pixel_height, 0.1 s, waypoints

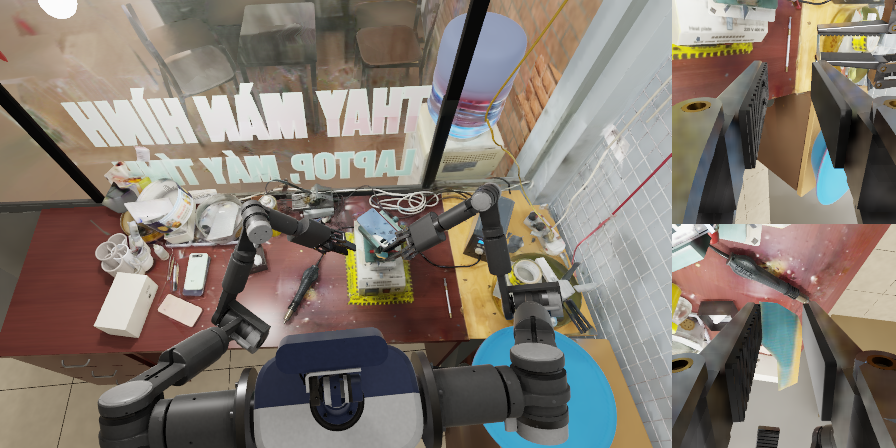R 136 1126 557, -65 75 -7, 20 8 -98, 23. L 8 1061 542, 69 72 5, 71 -69 9, 24. Camera 1426, -2 86 51, 100 3 0

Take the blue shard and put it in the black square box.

R376255305490511507496 L353250365501502498502
